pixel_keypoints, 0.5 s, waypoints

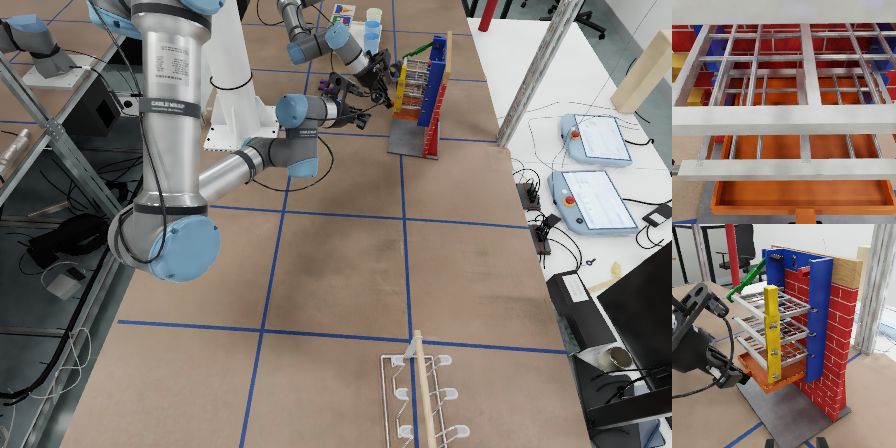R 79 -322 1079, 61 -21 77, 70 59 -40, 32. L 193 -441 1344, 63 54 57, -19 81 -56, 14. Camera 972, 1 -58 -82

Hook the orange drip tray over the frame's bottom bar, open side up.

R502336500519330501534344498 L535285501553324504554320498
